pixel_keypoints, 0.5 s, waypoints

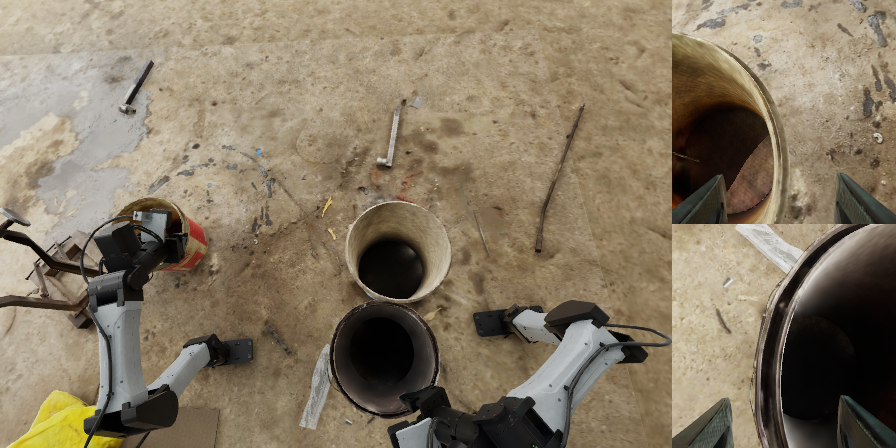R 151 381 620, -45 28 84, -32 -94 14, 52. L -433 31 817, -1 -38 93, 100 7 4, 53. Camera 1005, -8 -35 -93

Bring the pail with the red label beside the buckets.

R594793614563800595551747597 L330538601364512589336509587
